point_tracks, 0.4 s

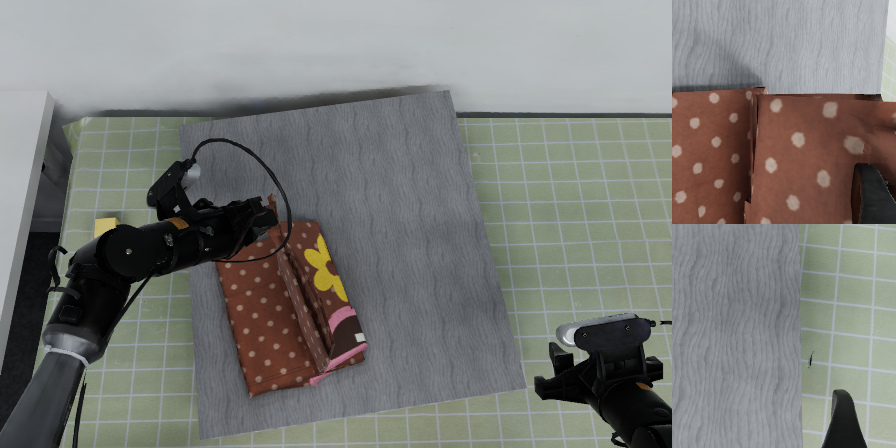R 298 157 787, -9 -25 97, 99 -15 6, 43. L -93 -3 802, 60 -18 78, 66 -43 -61, 12. Camera 1005, 0 -38 -93
0: (624.9, 398.8, 0.671)
1: (549.5, 353.5, 0.785)
2: (597.9, 345.6, 0.789)
10: (189.4, 240.4, 0.709)
11: (270.5, 215.8, 0.792)
12: (255.9, 226.6, 0.811)

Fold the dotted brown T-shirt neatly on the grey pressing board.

0: (625.0, 398.7, 0.671)
1: (549.0, 353.6, 0.785)
2: (598.2, 345.6, 0.789)
10: (170.5, 260.8, 0.756)
11: (247.3, 235.9, 0.841)
12: (239.3, 242.1, 0.853)
